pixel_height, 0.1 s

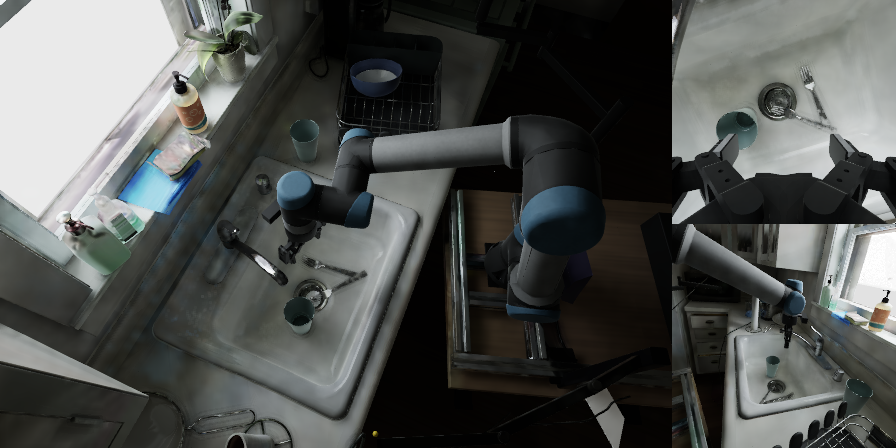R -81 1014 446, 0 100 0, 65 0 76, 85. Camera 1142, 0 89 45, 100 0 0

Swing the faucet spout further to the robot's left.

R300254129500508500500
